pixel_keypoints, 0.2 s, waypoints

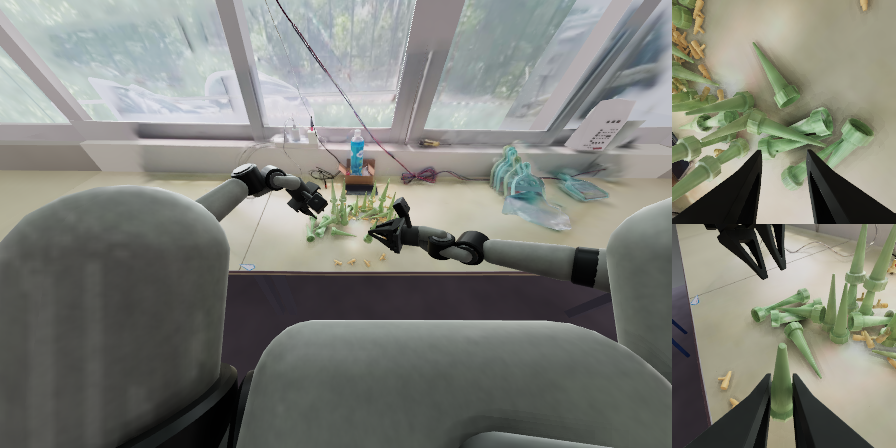R 114 23 582, -85 -8 52, 48 -52 71, 15. L -60 -38 631, 46 56 69, -66 73 -16, 32. Base. Camera 531, 0 -70 -71

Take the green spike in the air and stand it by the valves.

R577520503535518518537511505 L462445513474491519487474516 B500500500
